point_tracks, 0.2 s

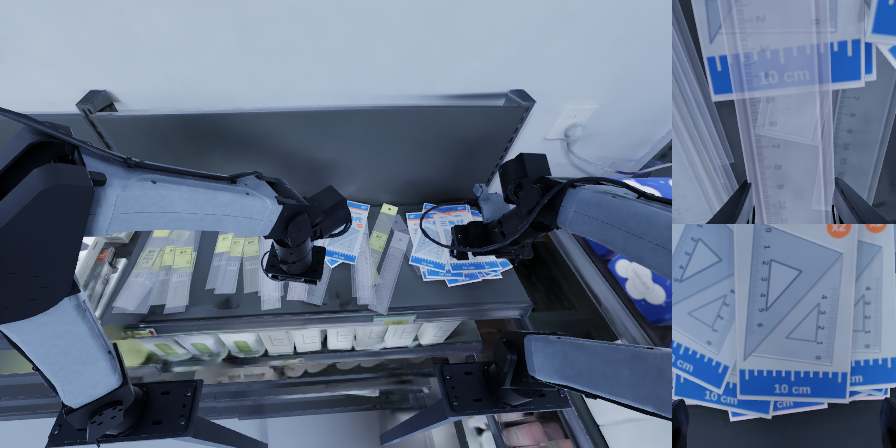R 292 56 605, -4 37 93, 100 -3 6, 94. L -76 108 598, -4 51 86, 99 13 -3, 39. Camera 573, 3 -64 -77
0: (510.2, 231.0, 0.493)
1: (448.9, 251.6, 0.601)
2: (502.0, 249.8, 0.608)
10: (294.5, 251.6, 0.495)
11: (313.6, 278.2, 0.597)
12: (285.3, 274.3, 0.599)

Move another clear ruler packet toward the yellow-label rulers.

0: (510.2, 231.2, 0.493)
1: (448.9, 251.7, 0.602)
2: (501.9, 250.0, 0.608)
10: (293.0, 245.1, 0.486)
11: (311.2, 271.6, 0.589)
12: (288.0, 268.8, 0.592)
